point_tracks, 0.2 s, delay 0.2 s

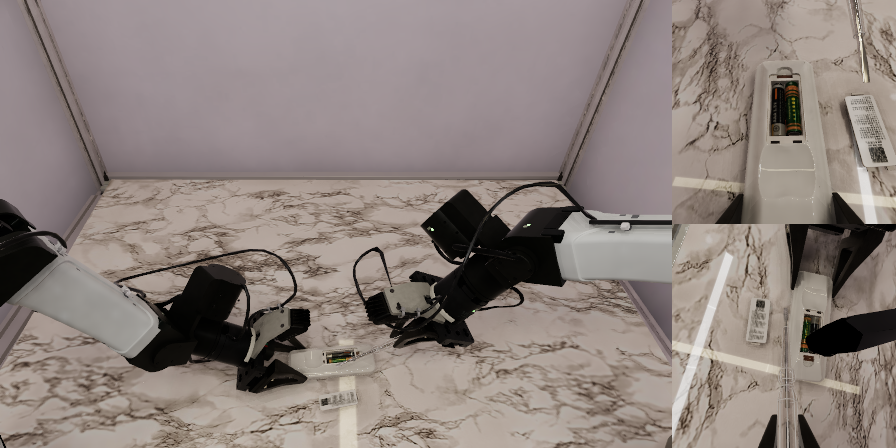R 91 162 620, -59 62 51, -24 -74 63, 13. L -59 220 690, 81 38 44, 10 64 -76, 51. Camera 628, 1 -76 -64
0: (462.7, 292.3, 0.559)
1: (403.9, 349.1, 0.610)
2: (396.1, 328.2, 0.630)
10: (228.2, 343.2, 0.638)
11: (299.2, 383.9, 0.664)
12: (297.5, 344.1, 0.717)

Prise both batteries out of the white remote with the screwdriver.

0: (451.0, 300.9, 0.529)
1: (411.4, 341.6, 0.619)
2: (408.3, 327.9, 0.630)
10: (242.3, 338.8, 0.643)
11: (311.1, 368.7, 0.683)
12: (310.3, 351.9, 0.706)
